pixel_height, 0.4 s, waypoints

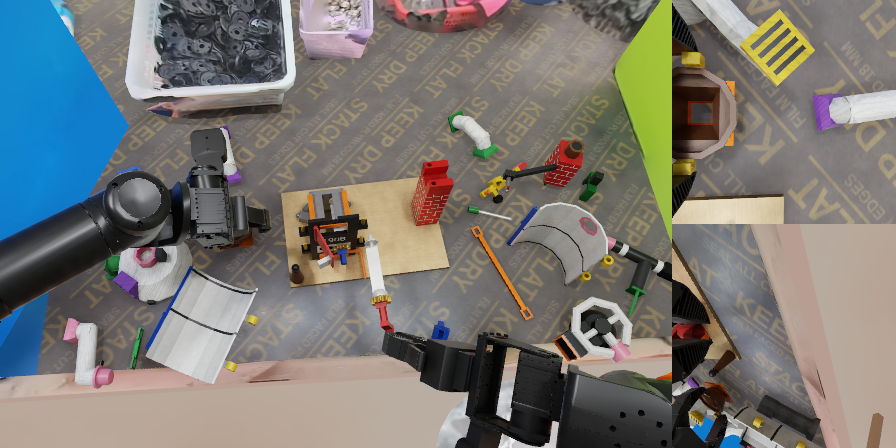R 88 740 156, -54 74 41, -82 -56 -8, 12. L -180 826 372, -3 97 26, 99 0 13, 89. Camera 873, 0 91 42, 100 0 0

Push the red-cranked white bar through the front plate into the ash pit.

R351351052499498538488 L234231047500500500459
